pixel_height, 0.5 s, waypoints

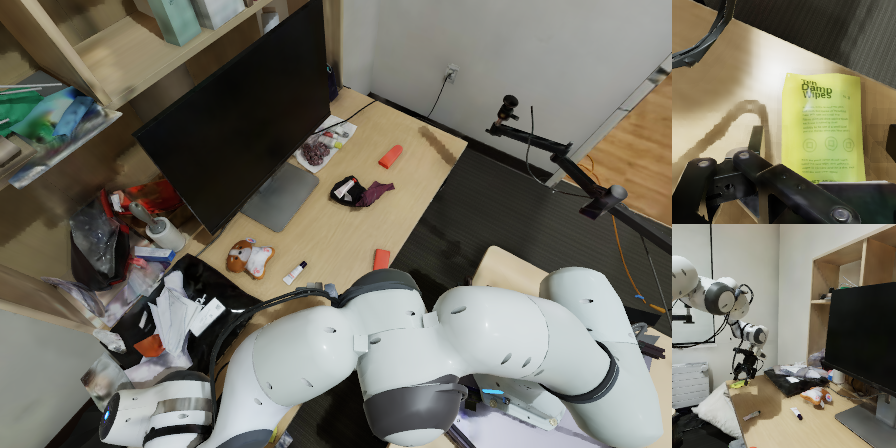R -191 907 -55, 54 84 -9, -14 -1 -99, 88. Camera 921, 0 88 47, 100 0 0

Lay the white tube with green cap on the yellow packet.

R257414049499504499496
